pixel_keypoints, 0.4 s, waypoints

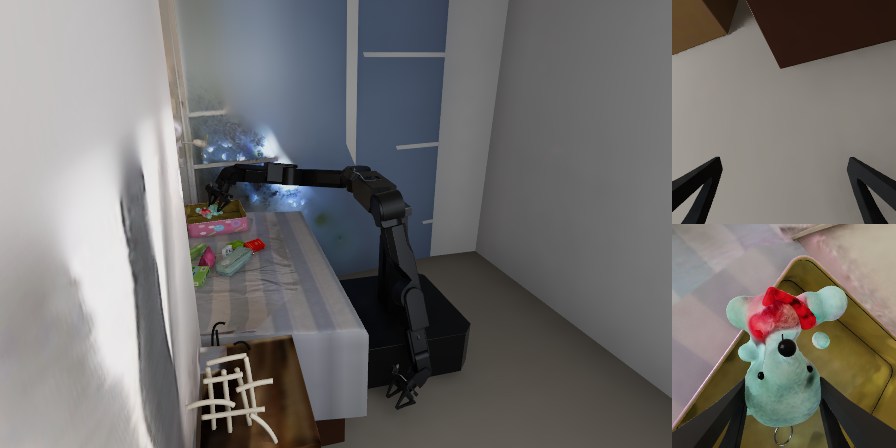R -576 -78 2012, -43 89 13, -80 -45 39, 52. L 231 711 1702, -71 69 -15, -24 -4 97, 99. Base. Camera 796, 0 -93 -37

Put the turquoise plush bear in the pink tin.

R391442555382472567380468563 L577730500 B500500500
